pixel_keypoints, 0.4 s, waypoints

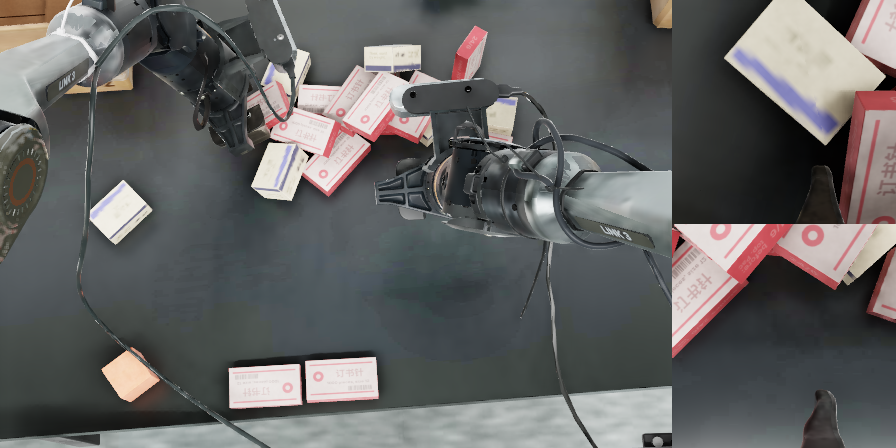R 108 -38 840, 0 -5 100, 100 -8 -1, 52. L -90 -117 905, 31 22 93, 34 88 -33, 52. Camera 853, -4 -31 -95

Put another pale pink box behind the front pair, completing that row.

R629442500572446501651437500 L363261503425369503405289501
